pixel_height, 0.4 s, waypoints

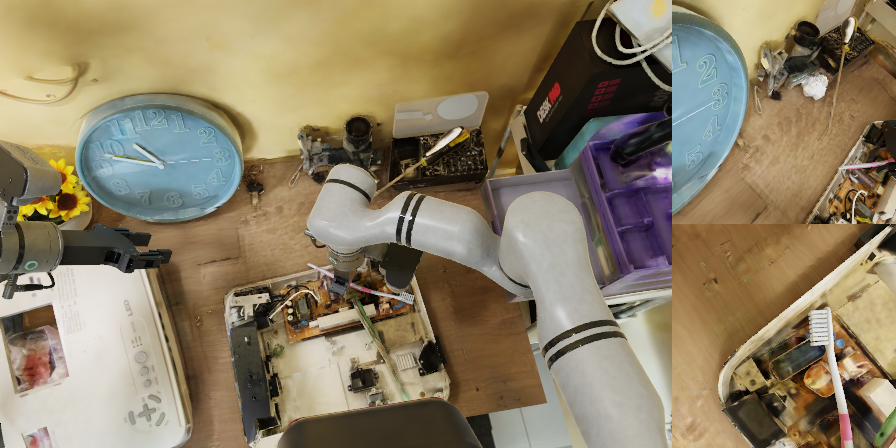R 19 906 239, 3 100 -2, -41 -1 -91, 26. L -247 709 229, 55 80 25, 74 -32 -59, 44. Camera 962, 0 94 35, 100 0 0

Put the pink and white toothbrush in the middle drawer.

R348280048500500500499 L149248252500500500501
